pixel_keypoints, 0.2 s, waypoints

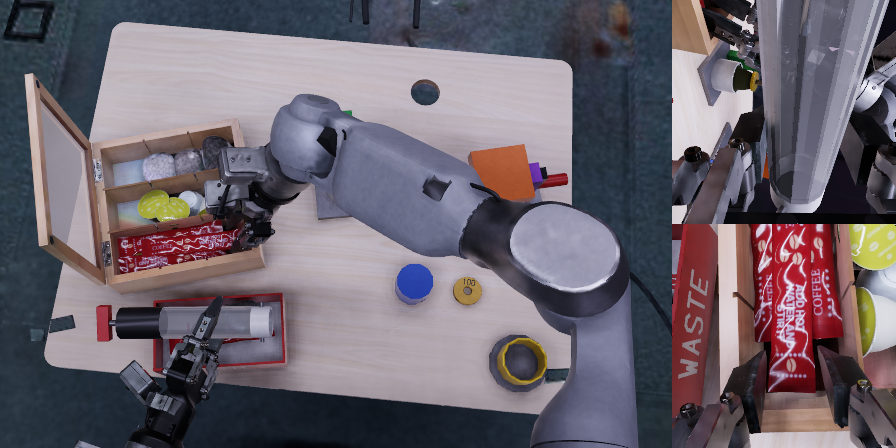R -157 20 1148, -42 42 80, -23 -91 36, 37. L -150 112 983, 35 -84 41, -8 -46 -88, 40. Camera 1165, 0 -29 -96

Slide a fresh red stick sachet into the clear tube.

R424469502400531508397513497 L346756500384624518387632482
